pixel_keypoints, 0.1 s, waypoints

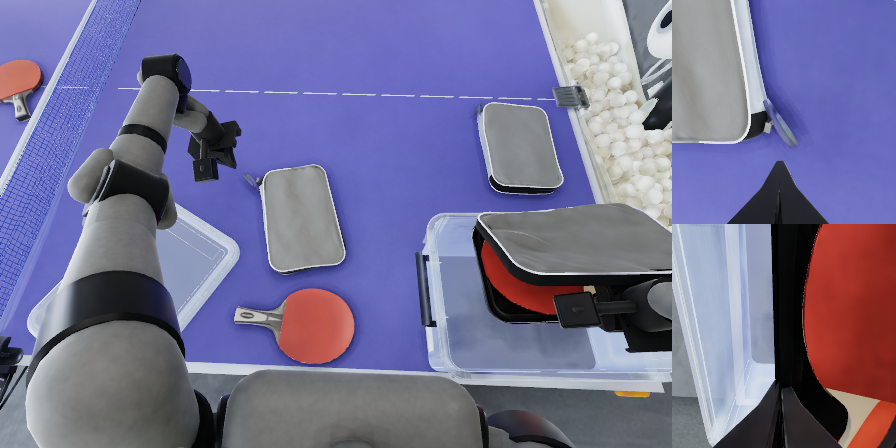R 389 144 527, 0 41 91, -3 -91 41, 1. L -232 -136 798, 24 47 85, -97 15 19, 0. Camera 775, 0 -42 -91

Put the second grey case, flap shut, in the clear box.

R833627493766660495762643492 L368353499393411499401409499
